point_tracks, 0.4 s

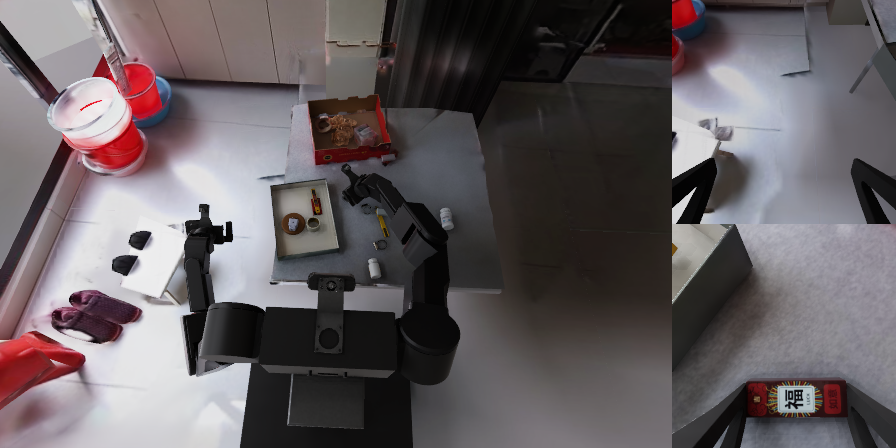R 57 -118 1467, -38 8 92, 70 -63 34, 66. L -407 -1 1302, 0 -40 92, 100 4 2, 99. Camera 1255, 1 -47 -88
0: (365.2, 187.4, 1.356)
1: (343.3, 199.7, 1.453)
2: (358.8, 186.0, 1.482)
10: (203.9, 239.2, 1.192)
11: (232.7, 224.3, 1.303)
12: (197.1, 222.9, 1.301)

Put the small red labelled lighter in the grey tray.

0: (365.1, 187.5, 1.355)
1: (346.9, 196.4, 1.458)
2: (354.9, 189.4, 1.474)
10: (203.9, 239.4, 1.192)
11: (232.7, 224.3, 1.303)
12: (197.1, 223.0, 1.301)
